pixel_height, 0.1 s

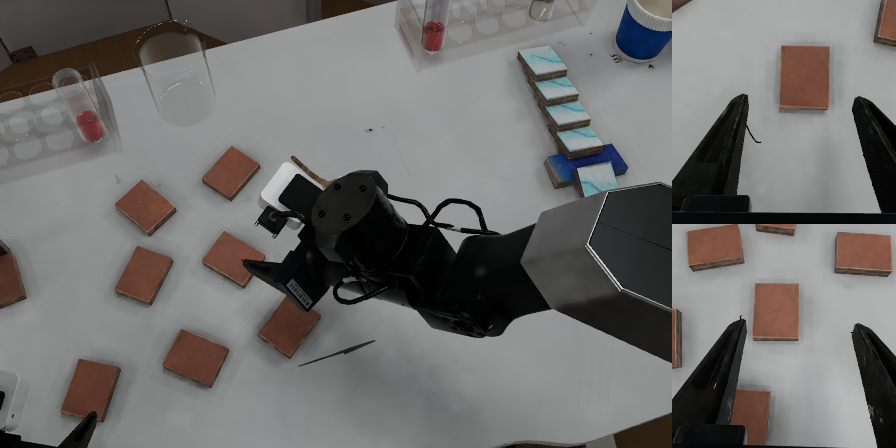R -61 662 307, -69 58 44, 53 0 85, 63. L -260 673 134, 11 68 72, 99 1 -16, 65. Camera 741, 0 90 44, 100 0 0

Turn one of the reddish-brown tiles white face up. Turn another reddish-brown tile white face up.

R271247069500500499499 L052417065499501500499
